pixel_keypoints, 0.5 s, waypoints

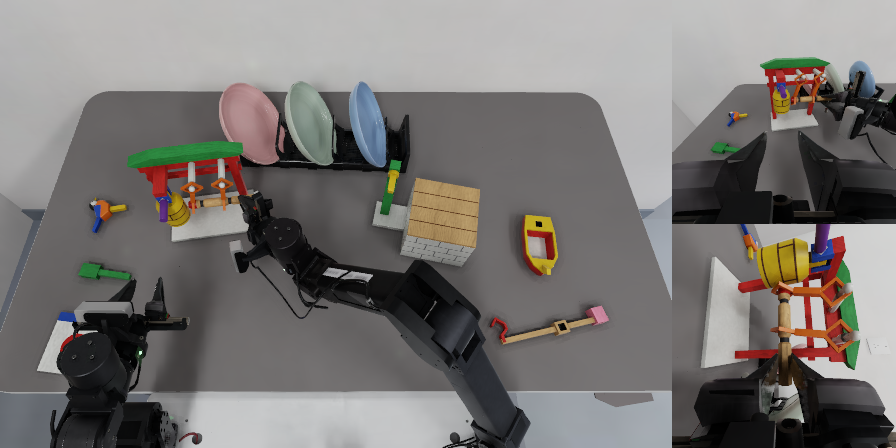R -184 -45 866, -62 -59 51, 0 -65 -76, 17. L -317 102 719, -2 -69 72, 100 -1 1, 39. Camera 880, 1 -45 -89

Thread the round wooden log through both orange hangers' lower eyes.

R443523504411474497409464511 L287688500329591500294591500
